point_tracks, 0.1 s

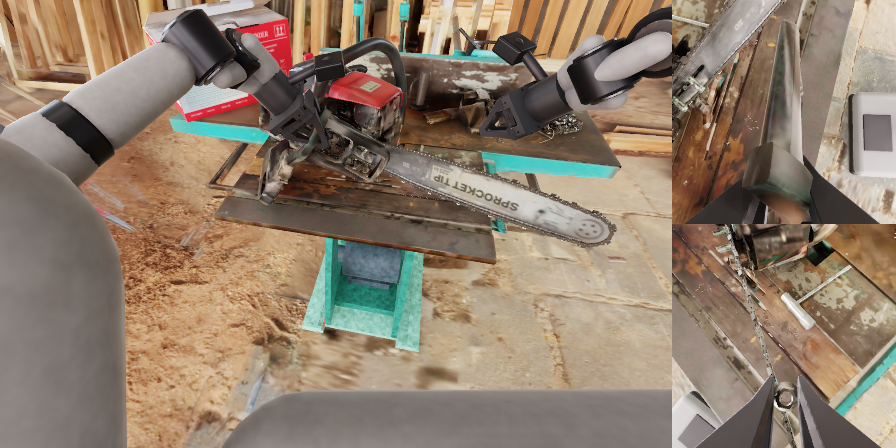R 259 -162 561, -37 12 92, 82 -42 39, 15. L -24 -146 573, 61 50 62, 5 76 -65, 17. Base. Camera 496, -1 -70 -71
0: (559.5, 94.2, 0.450)
1: (482.4, 131.7, 0.554)
2: (495.7, 125.2, 0.568)
10: (271.4, 87.2, 0.498)
11: (322.3, 146.0, 0.561)
12: (321.9, 133.5, 0.585)
base: (0.000, 0.000, 0.000)

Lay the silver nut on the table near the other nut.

0: (580.5, 92.7, 0.448)
1: (501.6, 129.3, 0.555)
2: (513.0, 124.1, 0.565)
10: (286.0, 94.1, 0.507)
11: (329.3, 152.3, 0.577)
12: (329.2, 145.5, 0.590)
base: (0.000, 0.000, 0.001)
